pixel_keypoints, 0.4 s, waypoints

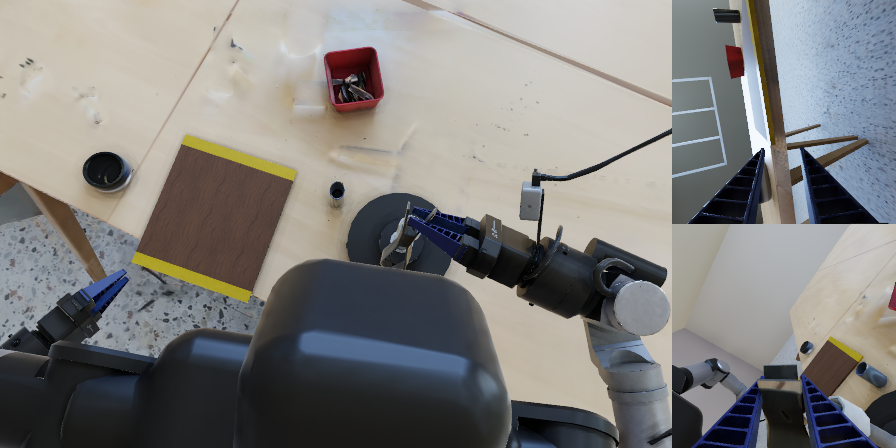R 111 -10 764, -88 -46 8, 26 -34 90, 38. L -370 95 983, 66 -60 45, -21 42 88, 37. Camera 983, 0 -22 -98

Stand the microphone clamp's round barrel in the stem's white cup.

R660551514581493537582485491 L228652500290589498286573502
